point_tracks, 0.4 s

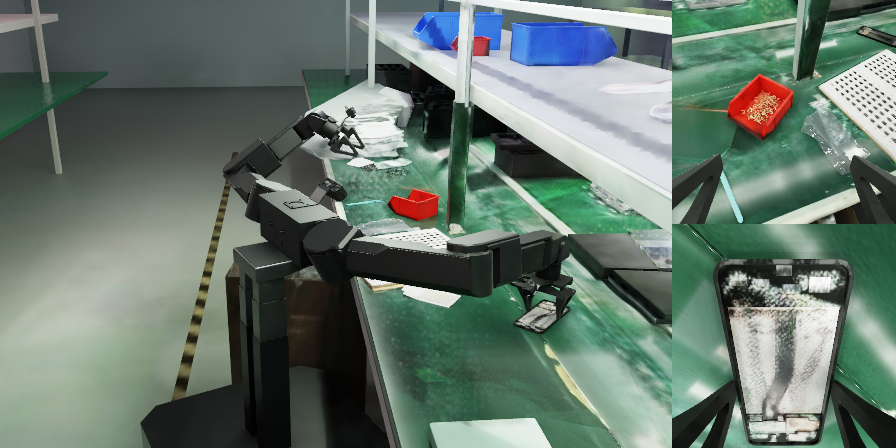R 497 207 1645, 1 94 35, -75 -22 62, 74. L 72 -247 2277, 81 59 0, -24 33 -91, 99. Base. Camera 776, 0 -94 -34
0: (548.7, 264.3, 1.604)
1: (562.4, 316.3, 1.616)
2: (525.5, 304.5, 1.674)
10: (328.4, 128.3, 2.277)
11: (353.9, 153.8, 2.222)
12: (361.5, 145.5, 2.331)
base: (0.000, 0.000, 0.000)

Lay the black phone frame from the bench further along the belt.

0: (547.9, 262.3, 1.604)
1: (555.7, 313.8, 1.620)
2: (527.0, 304.2, 1.665)
